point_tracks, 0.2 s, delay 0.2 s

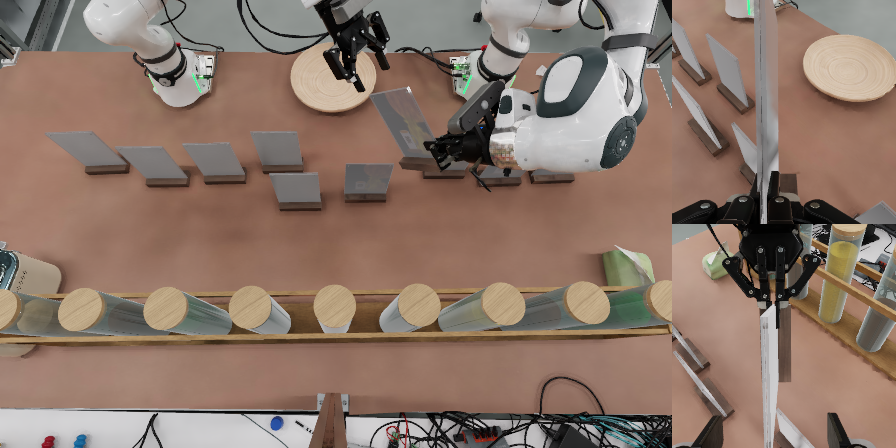R 77 -297 745, 50 68 54, -68 69 -26, 75. L 204 -171 784, -51 -18 84, 68 -69 25, 7. Camera 1046, 0 -35 -94
0: (345.3, 21.3, 0.681)
1: (388.3, 65.5, 0.757)
2: (358.2, 92.8, 0.733)
10: (477.2, 144.5, 0.683)
11: (434.7, 140.5, 0.788)
12: (427.0, 148.5, 0.781)

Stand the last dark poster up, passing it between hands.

0: (342.7, 13.8, 0.680)
1: (387.5, 59.3, 0.751)
2: (356.3, 85.9, 0.727)
10: (467.9, 145.9, 0.685)
11: (425.9, 141.4, 0.788)
12: (419.9, 147.2, 0.783)
